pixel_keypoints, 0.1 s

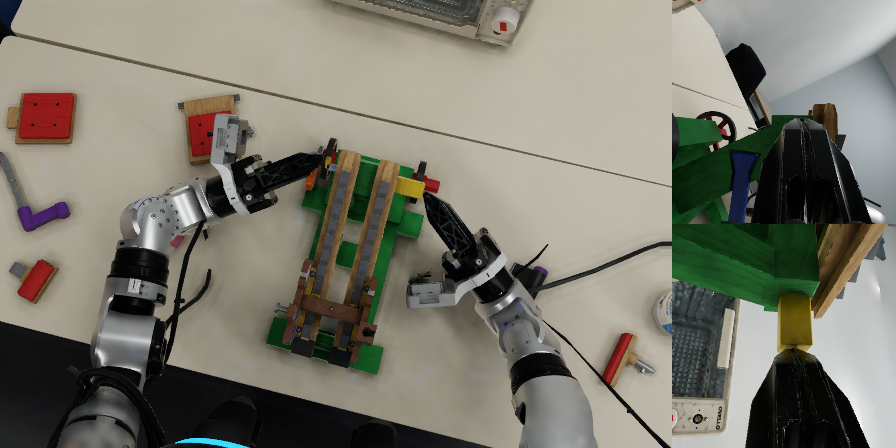R 107 -26 726, -60 -79 -9, -17 23 -96, 0. L -23 -73 731, 92 -34 -17, -12 16 -98, 0. Camera 808, 0 -26 -97

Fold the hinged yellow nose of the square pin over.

R655590500594463500594469500 L388460501481408502482407502
